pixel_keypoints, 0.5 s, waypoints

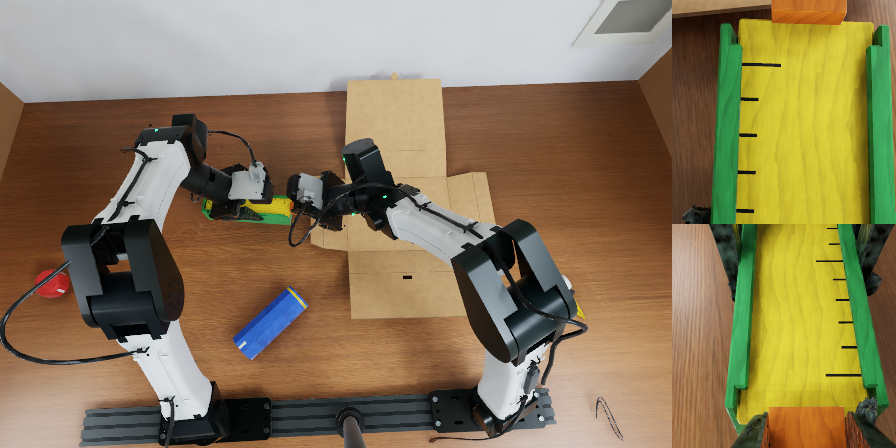R -77 -36 756, -86 8 50, 9 -95 30, 20. L -159 -35 781, 58 31 75, -7 94 -33, 47. Camera 797, -1 -37 -93

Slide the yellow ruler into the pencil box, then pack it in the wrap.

R509461492454483490457458487 L379440498425494497430456493
